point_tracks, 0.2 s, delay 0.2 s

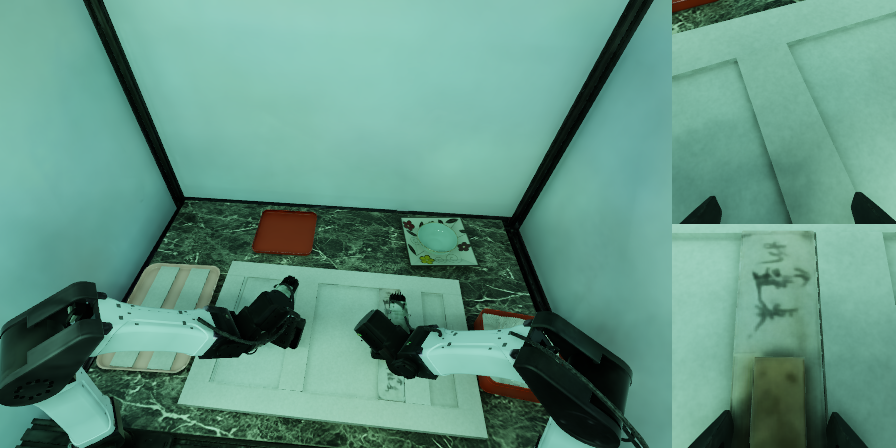R 136 273 831, 7 9 99, 99 9 -8, 56. L -116 230 828, 30 8 95, 91 29 -31, 79. Camera 817, 1 -70 -72
0: (397.0, 349.8, 0.712)
1: (376.0, 334.1, 0.834)
2: (407.3, 337.8, 0.828)
10: (263.2, 329.5, 0.714)
11: (306.2, 326.6, 0.813)
12: (271.0, 311.3, 0.844)

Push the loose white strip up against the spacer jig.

0: (397.0, 349.8, 0.712)
1: (376.1, 334.2, 0.834)
2: (407.3, 337.8, 0.828)
10: (248.7, 317.9, 0.727)
11: (302.3, 326.0, 0.790)
12: (278.5, 299.5, 0.849)
